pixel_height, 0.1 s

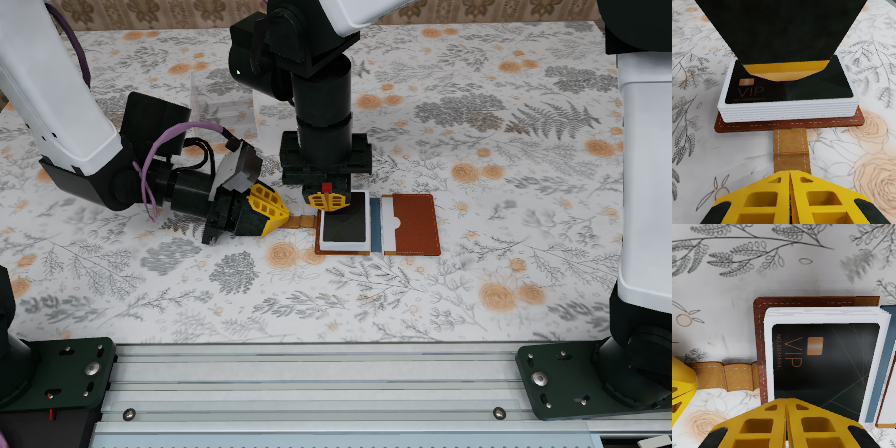R -19 415 375, 0 100 0, 100 0 -2, 0. L -85 444 378, 93 37 -4, -5 3 -100, 0. Camera 457, -2 77 63, 100 2 0

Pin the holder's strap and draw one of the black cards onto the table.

R329211027500499500500 L275226002495498505500
